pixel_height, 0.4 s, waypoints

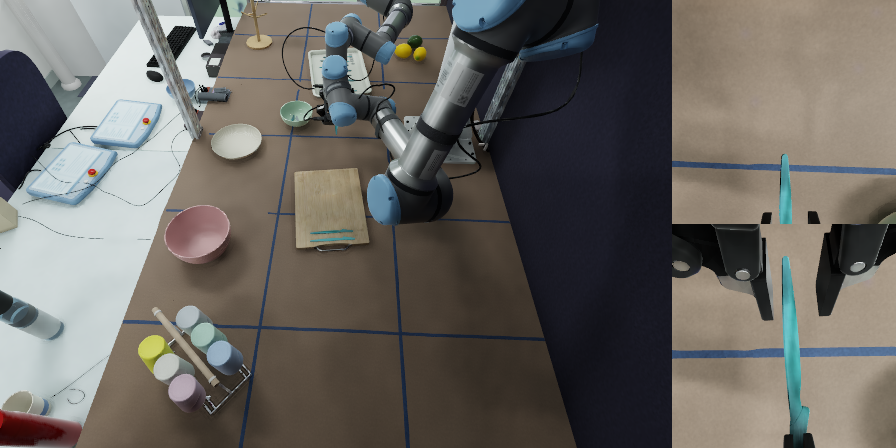R 0 902 1180, 0 100 0, -100 0 5, 10. L -2 874 1079, 0 93 37, -100 0 0, 27. Camera 994, 0 82 57, 100 0 0

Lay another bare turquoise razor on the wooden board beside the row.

R336110092500500500491 L336124090500500500499
